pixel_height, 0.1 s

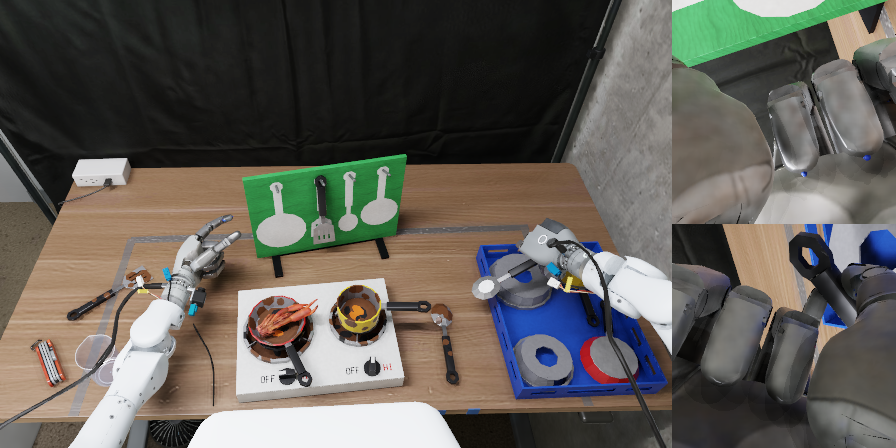R 439 873 664, 42 80 42, 42 24 -88, 15, tips -58 -151 230, -56 -174 230, -30 -144 134, -9 -147 130, 10 -154 122. L -221 861 730, 92 -9 39, -31 47 83, 95, tips -74 115 223, -77 229 222, -30 153 127, -9 155 124, 10 161 115. Camera 1013, 0 75 66, 100 0 0

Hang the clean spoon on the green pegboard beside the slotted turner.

R510245162513479491485m500500500
